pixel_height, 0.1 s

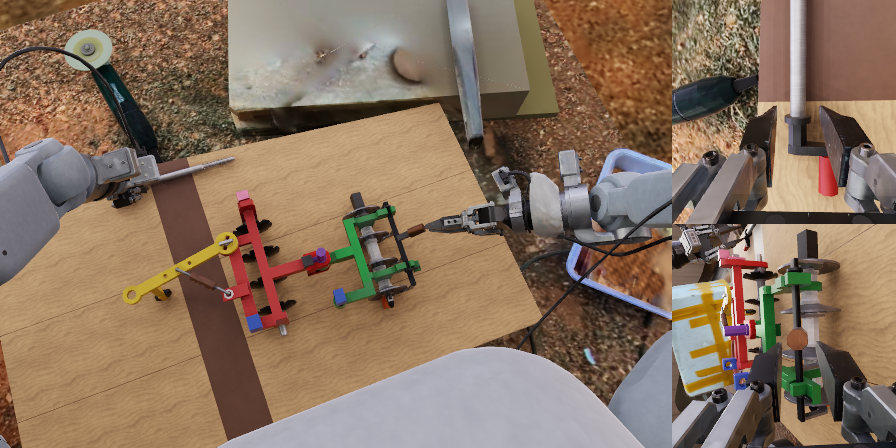R 163 991 328, -92 40 0, 39 91 12, 24. L -352 1054 437, 12 92 37, 28 32 -90, 28. Camera 1213, 0 95 32, 100 0 0

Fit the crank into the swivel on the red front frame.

R442227226500500500501 L145181150500500500498
